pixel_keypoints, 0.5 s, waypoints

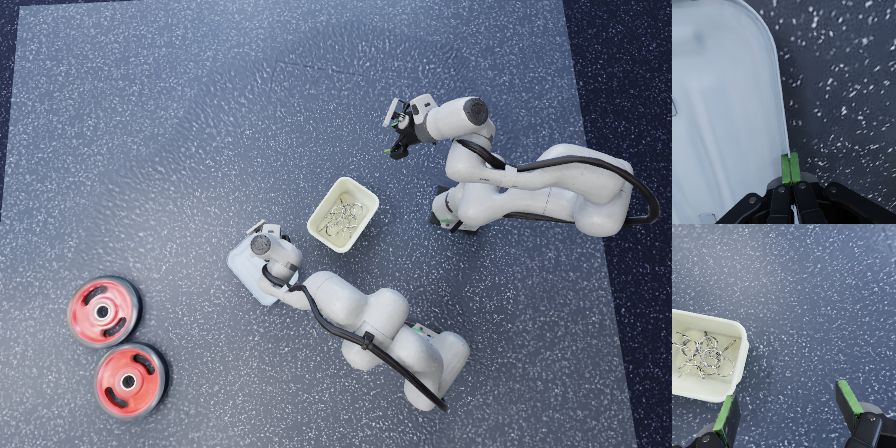R 178 -278 1085, -46 -3 89, 29 -95 12, 87. L -239 113 1385, 0 14 99, 73 -67 9, 2. Camera 1445, 0 -14 -99

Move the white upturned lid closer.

L444517510450520509449522509
